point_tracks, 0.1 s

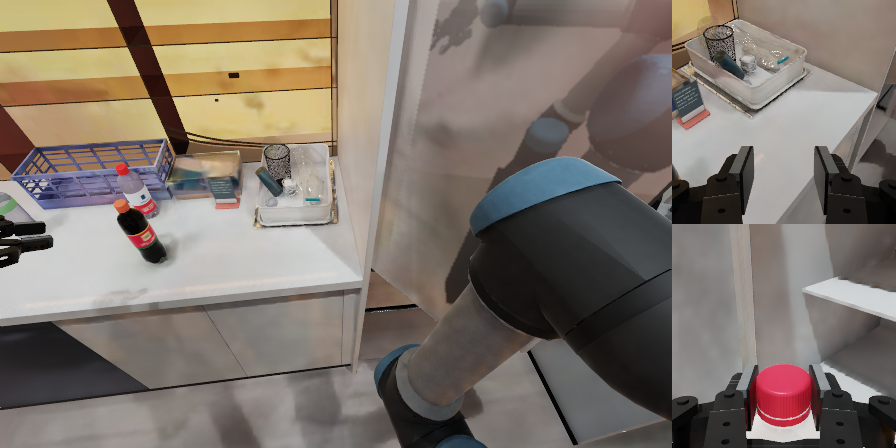R 426 -48 666, -75 -29 59, 63 -59 51, 29. L -489 19 532, 61 -11 79, 71 53 -47, 35. Camera 1094, 0 -66 -75
0: (620.7, 216.6, 0.594)
1: (542.0, 207.2, 0.653)
2: (549.3, 193.9, 0.678)
10: (-85.5, 247.7, 0.437)
11: (39.1, 245.2, 0.519)
12: (29.8, 226.6, 0.545)

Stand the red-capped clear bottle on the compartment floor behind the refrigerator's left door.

0: (583.6, 200.2, 0.645)
1: (515.5, 190.9, 0.710)
2: (518.4, 186.0, 0.721)
10: (-85.6, 247.7, 0.437)
11: (39.0, 245.3, 0.519)
12: (29.7, 226.6, 0.545)
